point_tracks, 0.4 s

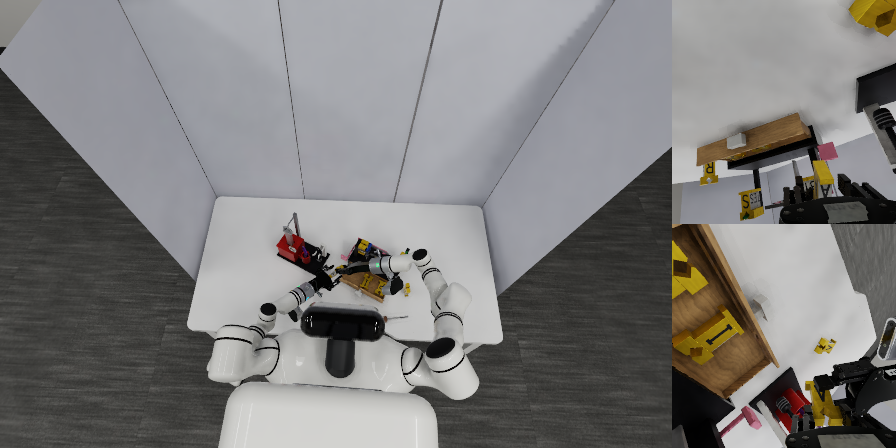R 23 168 1424, -80 15 58, -55 22 -81, 36. L -7 186 1441, 66 -33 68, -62 -75 24, 45. Camera 1458, 0 -48 -88
0: (369.8, 266.5, 1.354)
1: (346.2, 266.8, 1.446)
2: (338.2, 271.5, 1.401)
10: (312.0, 287.5, 1.359)
11: (329.0, 266.7, 1.449)
12: (339.6, 280.1, 1.433)

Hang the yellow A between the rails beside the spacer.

0: (371.2, 266.6, 1.350)
1: (346.6, 267.4, 1.437)
2: (340.4, 271.1, 1.402)
10: (310.4, 288.5, 1.354)
11: (327.4, 267.4, 1.443)
12: (338.3, 281.1, 1.427)
